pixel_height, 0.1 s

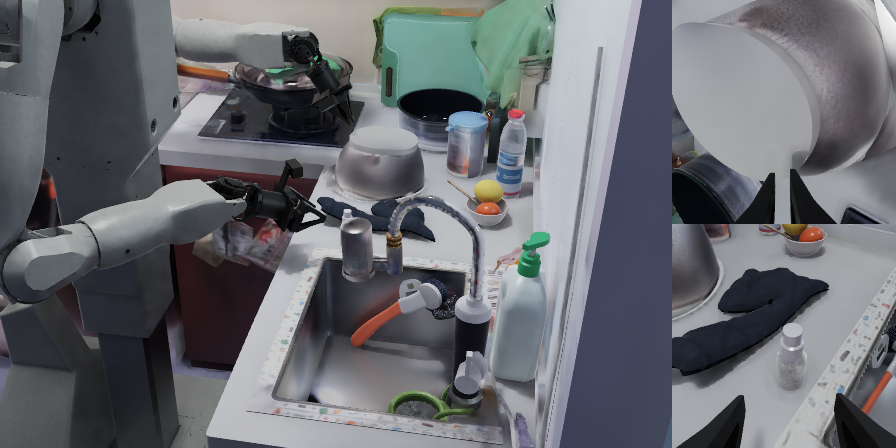R -44 889 1566, 84 39 38, 41 0 -91, 54. L 34 823 1920, 52 85 -6, -85 53 6, 9. Base. Camera 1187, 0 51 86, 100 0 0

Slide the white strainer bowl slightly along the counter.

R315213298500500500501 L359119366501499506501 B500500500
